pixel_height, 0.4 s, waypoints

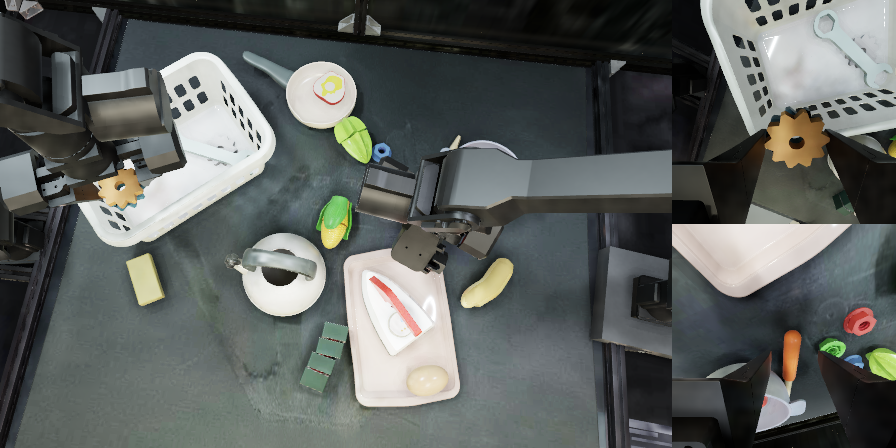R 144 663 211, 5 95 31, -88 -11 47, 43. L -259 545 196, -6 100 -2, 94 6 34, 49. Camera 712, 2 96 27, 100 -2 0

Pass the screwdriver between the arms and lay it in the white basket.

R425206044499501498501 L125187155499496501483
